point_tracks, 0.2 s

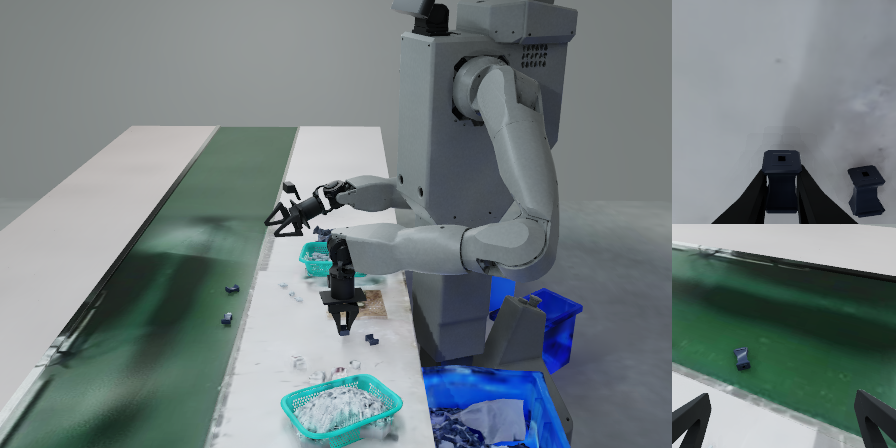R -179 11 2131, -86 46 -20, -37 -31 88, 89. L 18 252 1799, 3 94 35, 98 -9 16, 19. Camera 886, 0 -94 -34
0: (310.0, 208.6, 2.155)
1: (279.2, 233.9, 2.083)
2: (267.8, 222.0, 2.178)
10: (342.4, 283.4, 1.757)
11: (351.5, 327.9, 1.802)
12: (335.5, 329.7, 1.796)

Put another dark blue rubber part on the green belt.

10: (323.0, 268.5, 1.768)
11: (329.8, 313.9, 1.810)
12: (316.3, 314.1, 1.809)
